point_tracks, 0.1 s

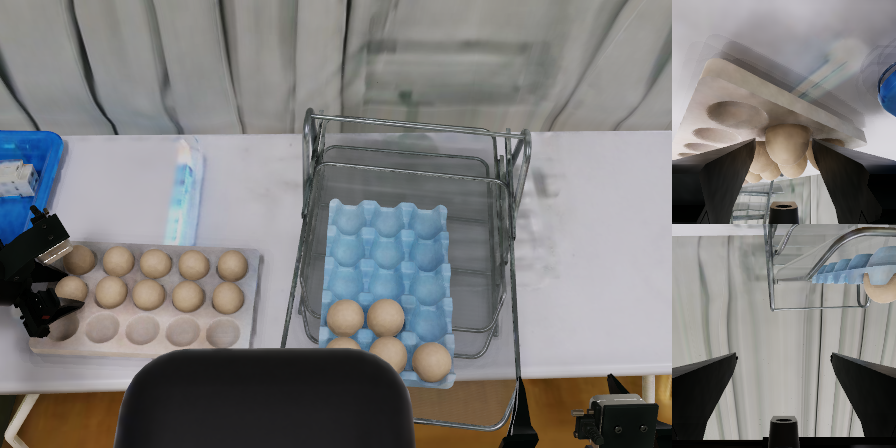R 217 156 655, -5 -73 68, -100 2 -6, 86. L -360 90 933, 51 17 84, -59 -65 48, 53. Camera 856, 3 -59 -80
0: (608.3, 519.8, 0.573)
1: (621.9, 388.0, 0.659)
2: (512.0, 391.5, 0.652)
10: (-17.5, 282.1, 0.831)
11: (55.6, 272.5, 0.951)
12: (77.6, 310.7, 0.915)

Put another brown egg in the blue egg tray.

0: (608.4, 519.7, 0.573)
1: (622.0, 388.0, 0.658)
2: (512.1, 391.4, 0.652)
10: (-17.5, 282.1, 0.831)
11: (56.6, 274.3, 0.949)
12: (76.5, 308.7, 0.917)
